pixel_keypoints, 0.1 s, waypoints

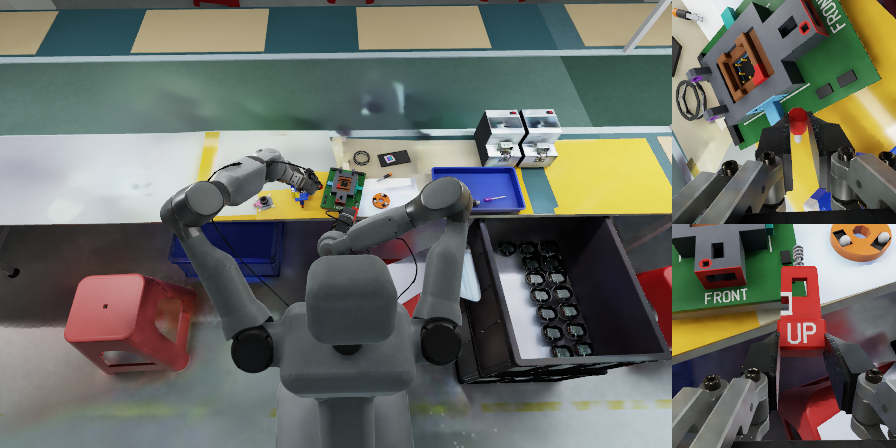R 56 -13 1352, 22 -24 95, 95 29 -15, 29. L -61 -142 1391, 48 12 87, -51 84 17, 11. Camera 1257, 0 -47 -88

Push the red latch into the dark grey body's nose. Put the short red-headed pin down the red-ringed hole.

R495514513498499512507503514 L470434502487450497489442499
